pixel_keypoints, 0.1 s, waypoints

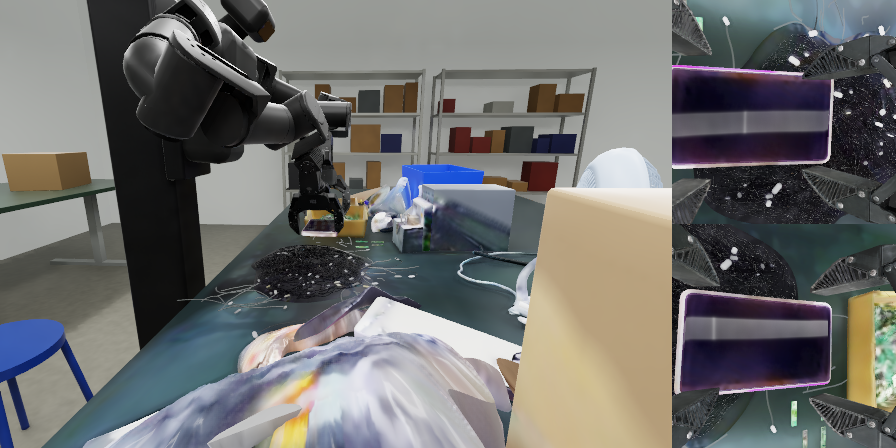R -44 26 917, 3 72 69, 100 1 -5, 94. L -36 -6 1011, -2 100 -6, -100 -2 5, 108. Camera 323, 0 -97 -24

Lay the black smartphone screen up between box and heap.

R481464500466514500502514500 L490445507468503509509504507
